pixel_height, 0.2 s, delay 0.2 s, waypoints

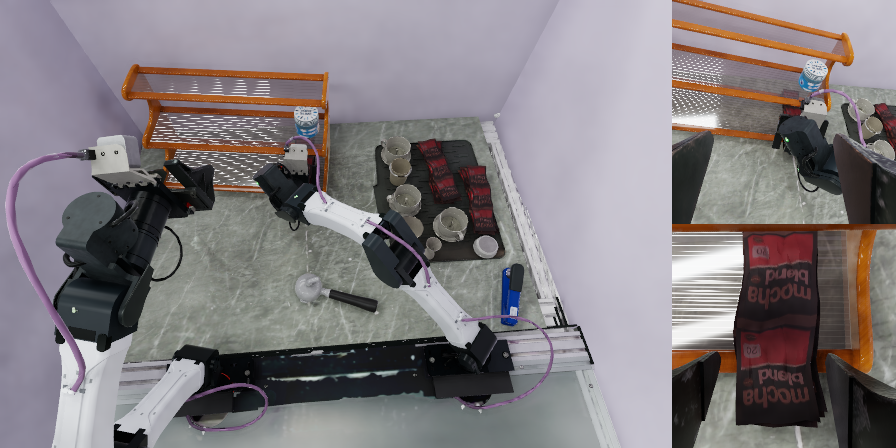R -106 895 583, 6 51 86, 100 0 -7, 79. L -253 514 359, 8 8 99, 97 -24 -6, 88. Camera 957, 0 89 45, 100 0 0

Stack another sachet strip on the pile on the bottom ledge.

R302181103499500499493 L183172443500500500500
